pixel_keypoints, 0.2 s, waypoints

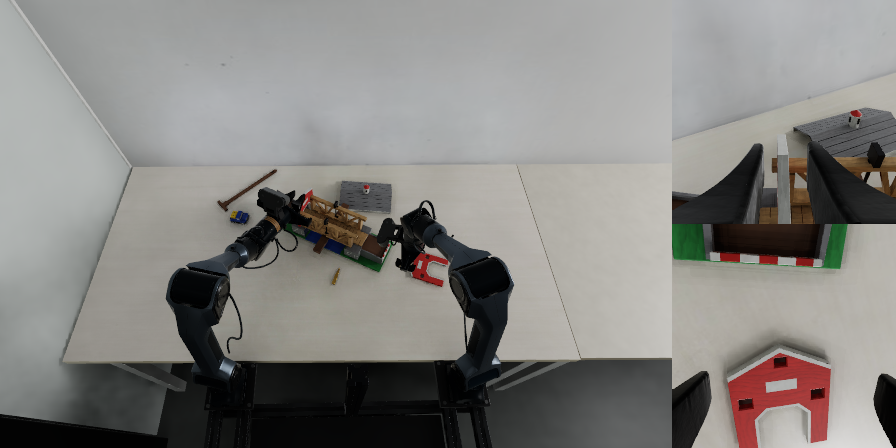R 221 81 1122, 10 38 92, 39 -87 32, 99. L -112 -77 1086, 44 -60 67, 89 38 -24, 25. Camera 1070, -1 -53 -85

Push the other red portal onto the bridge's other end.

R585513504581574482591519501 L438499500469465499453456501
